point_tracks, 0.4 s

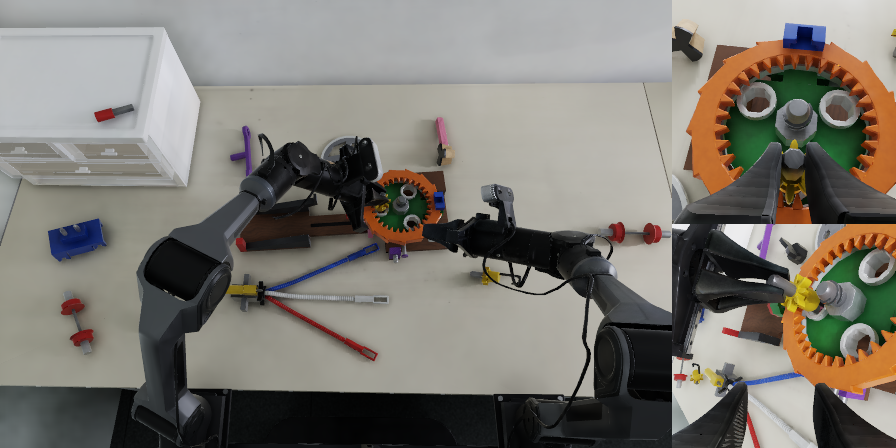R 173 12 880, -78 -15 60, 60 5 80, 34. L 82 -53 942, 71 18 68, 15 91 -39, 12. Camera 989, -4 -37 -93
0: (502.7, 242.5, 0.808)
1: (428.0, 230.3, 0.859)
2: (441.8, 231.4, 0.902)
10: (333.9, 180.6, 0.860)
11: (381.5, 203.4, 0.935)
12: (378.4, 188.3, 0.948)

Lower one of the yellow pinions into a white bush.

0: (502.6, 242.5, 0.808)
1: (427.8, 230.3, 0.859)
2: (442.0, 231.3, 0.902)
10: (332.5, 183.1, 0.869)
11: (380.5, 202.7, 0.944)
12: (378.6, 193.2, 0.952)
